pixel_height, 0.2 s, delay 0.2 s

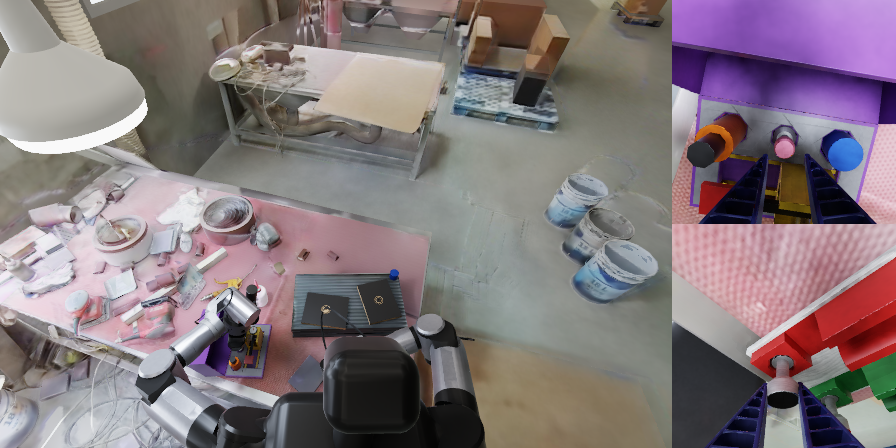R 103 1184 196, 16 95 -25, 84 1 54, 26. L -343 1152 431, -27 96 -4, -14 0 99, 32. Camera 1234, 1 75 66, 100 -2 0

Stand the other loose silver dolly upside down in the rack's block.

R360418050500500500486 L238344070500500500499
